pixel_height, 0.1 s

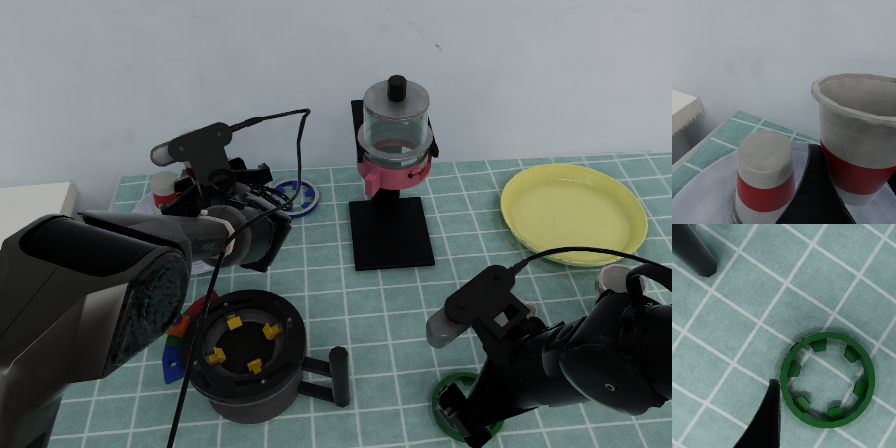R 121 537 270, -26 91 32, 78 0 63, 87. L -204 514 585, -42 26 87, 89 -6 44, 42. Camera 586, -3 73 68, 100 4 0

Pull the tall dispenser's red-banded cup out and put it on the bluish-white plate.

R477385050500500501501 L210175066496504502489
